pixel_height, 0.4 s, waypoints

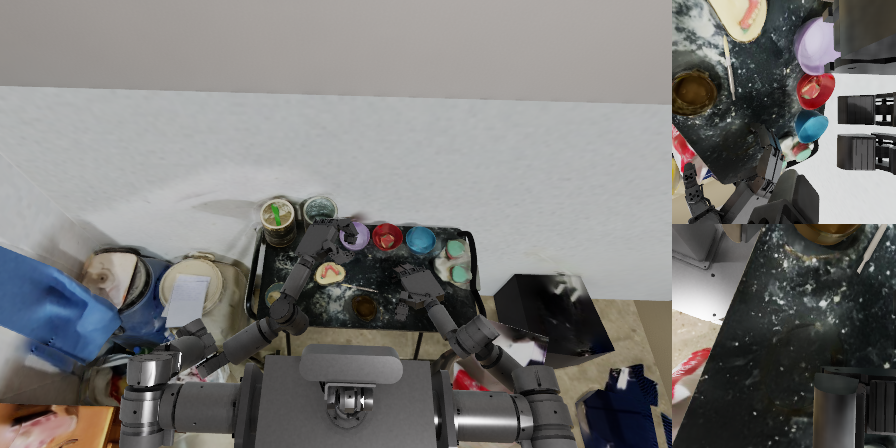R 236 1249 451, -18 96 -19, -22 -23 -95, 121, tips -60 -29 152, -100 -166 147, -77 -187 143, -6 -90 64. L 57 1074 551, 76 62 -19, 7 21 98, 29, tips -58 89 122, -59 121 118, -36 148 125, -11 105 32. Camera 1335, 1 86 51, 100 -1 0

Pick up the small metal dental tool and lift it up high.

R403300087500503500502t500500500i500501500m501501500r500500500 L351247261500500500502t500501499i500500500m500500500r500500501
